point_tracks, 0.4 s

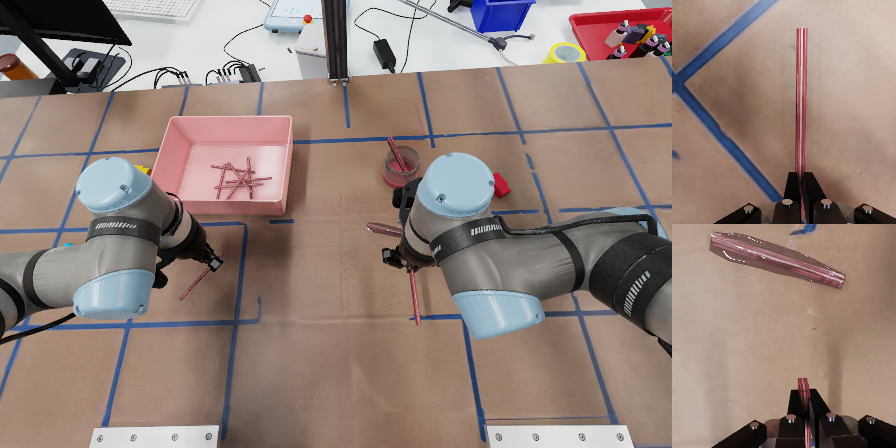R 151 85 630, 6 41 91, 100 -5 -4, 7. L -266 79 682, 6 41 91, -79 -54 30, 5. Camera 704, -5 -41 -91
0: (423.0, 245.4, 0.521)
1: (404.5, 266.6, 0.631)
2: (417.9, 266.0, 0.630)
10: (186.1, 240.0, 0.573)
11: (209.6, 256.8, 0.685)
12: (217.3, 263.5, 0.678)

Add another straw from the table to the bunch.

0: (423.0, 245.3, 0.521)
1: (405.5, 266.5, 0.631)
2: (417.0, 265.9, 0.630)
10: (276.6, 250.7, 0.576)
11: (284.8, 268.6, 0.686)
12: (293.9, 269.1, 0.684)
